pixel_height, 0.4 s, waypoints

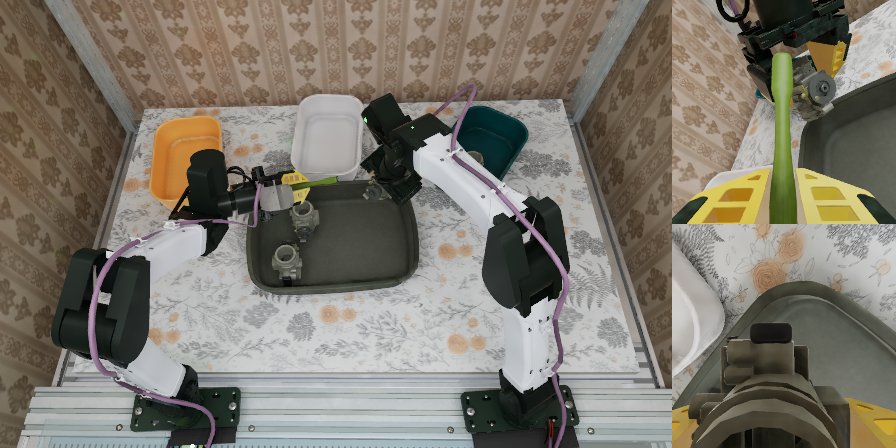R 66 808 564, -11 94 34, 67 32 -67, 59. L -98 755 525, 92 19 35, 17 60 -78, 12. Camera 956, -4 86 50, 100 5 0

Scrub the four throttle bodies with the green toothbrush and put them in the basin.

R365190170504508516459 L306202176552523519488
